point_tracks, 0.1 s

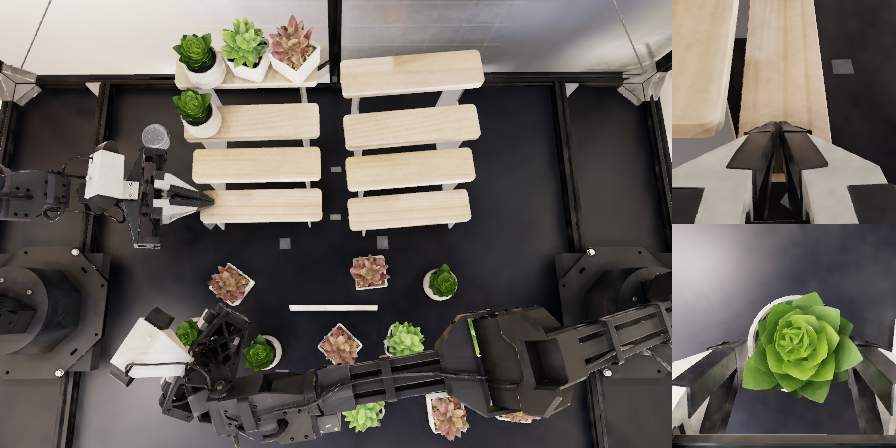R -215 174 641, -46 -11 88, 51 -85 16, 51. L -208 -35 669, 92 5 38, 3 98 -20, 0. Camera 713, 0 -21 -98
0: (212.0, 369.2, 0.535)
1: (183.7, 357.5, 0.635)
2: (209.7, 316.4, 0.647)
10: (123.7, 196.3, 0.624)
11: (206.6, 208.1, 0.667)
12: (207.1, 196.1, 0.671)

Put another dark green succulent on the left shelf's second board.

0: (208.2, 339.1, 0.477)
1: (180.4, 320.5, 0.578)
2: (202.9, 291.3, 0.587)
10: (123.9, 200.0, 0.628)
11: (205.9, 212.6, 0.674)
12: (206.5, 200.8, 0.679)
